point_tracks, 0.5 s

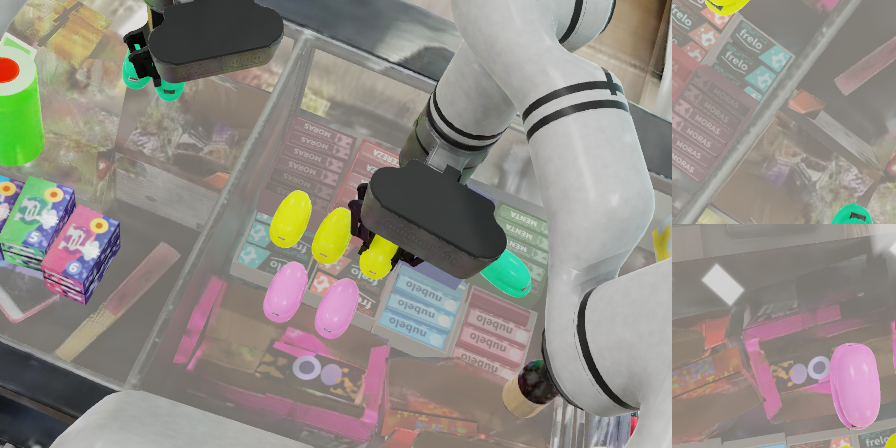R 41 23 798, -24 48 84, -89 -47 1, 23. L -154 -151 855, -14 29 95, -95 24 -22, 38. Camera 709, 19 -50 -85
0: (424.7, 180.3, 0.697)
1: (402.7, 260.7, 0.798)
2: (360.3, 238.4, 0.799)
10: (173.8, 2.9, 0.741)
11: (147.8, 74.5, 0.848)
12: (206.9, 62.5, 0.861)

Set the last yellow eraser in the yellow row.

0: (422.5, 187.2, 0.705)
1: (389.9, 259.9, 0.806)
2: (370.6, 249.7, 0.807)
10: (172.3, 9.1, 0.751)
11: (146.2, 79.4, 0.858)
12: (204.9, 67.5, 0.871)
